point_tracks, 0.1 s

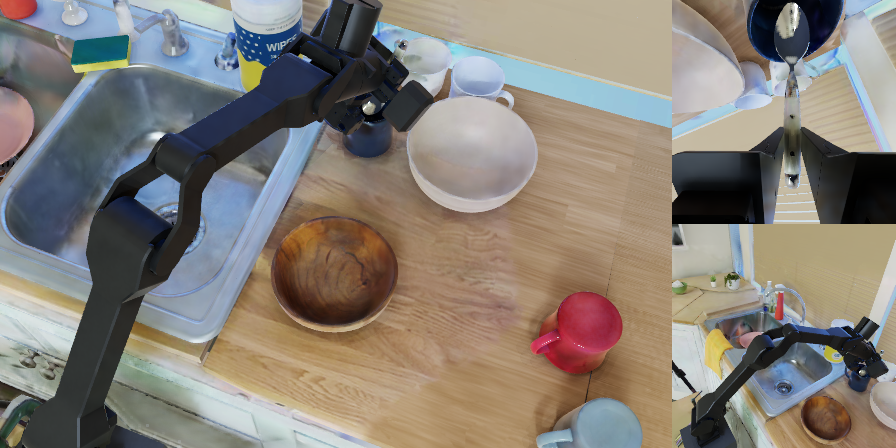R 81 -228 957, 50 -31 81, -68 -72 15, 11. Camera 898, 0 -50 -86
0: (352.6, 72.9, 0.860)
1: (401.4, 69.6, 0.954)
2: (386.1, 54.3, 0.959)

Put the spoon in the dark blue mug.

0: (363.6, 82.6, 0.878)
1: (402.4, 78.6, 0.979)
2: (393.2, 68.5, 0.981)
